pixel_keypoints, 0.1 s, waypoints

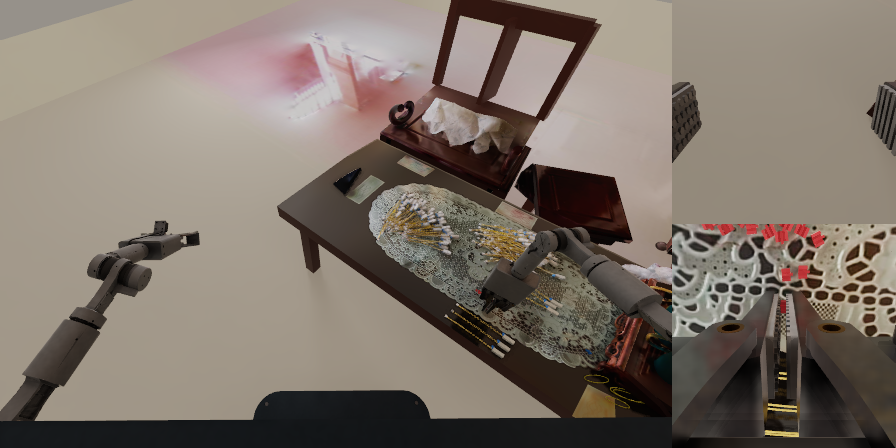R 442 242 932, -2 63 78, 81 46 -36, 3. L -442 31 913, -2 -15 99, 100 -1 2, 81. Base. Camera 912, -1 -61 -79

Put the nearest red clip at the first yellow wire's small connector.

R667593496648621494652625498 L324530500364517500329516500 B500500500
